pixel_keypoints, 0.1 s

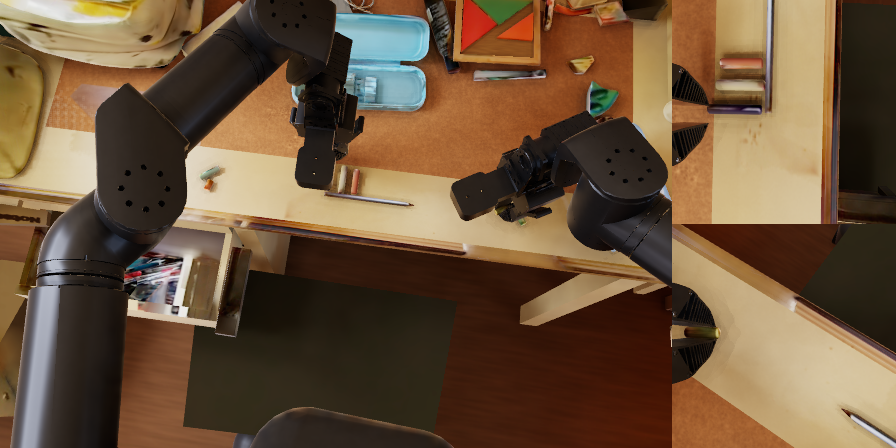R 264 -27 962, 0 29 96, -40 -88 26, 9. L -13 -117 984, 0 29 96, -99 -14 4, 14. Camera 950, 0 -28 -96

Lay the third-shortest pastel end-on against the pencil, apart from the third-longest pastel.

R655414488642466491631449488 L454336481447382484471395481
